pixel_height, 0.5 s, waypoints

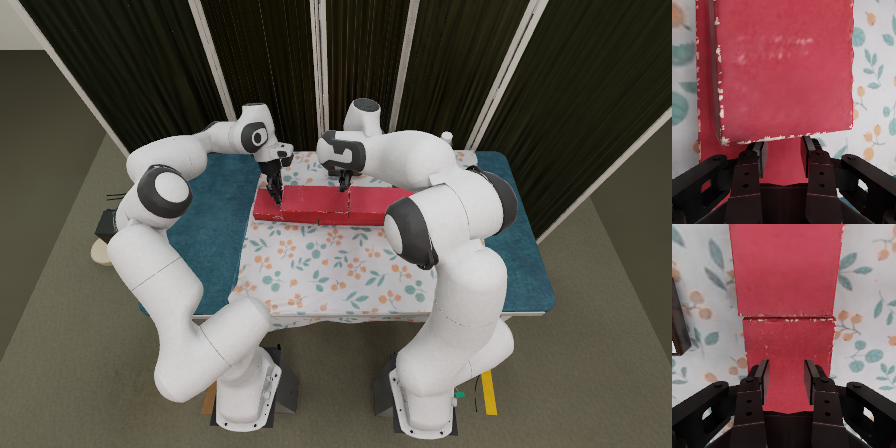R 20 923 723, -17 98 -1, -4 -1 -100, 31. L -208 1018 734, 15 89 -44, -4 -44 -90, 29. Camera 1103, 0 85 52, 100 0 0

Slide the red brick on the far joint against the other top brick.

R343183180 L280198085500500499500
